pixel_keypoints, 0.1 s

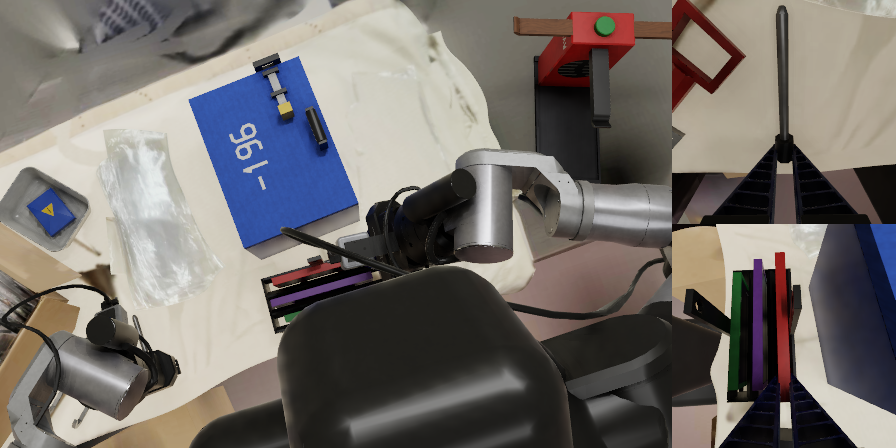R 37 50 1030, -52 28 81, -27 -95 16, 11. L -286 250 1093, 2 22 98, 93 -35 6, 17. Camera 1110, 0 -17 -99

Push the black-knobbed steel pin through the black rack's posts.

R572521511526561511523543509 L297737500326732500314739500
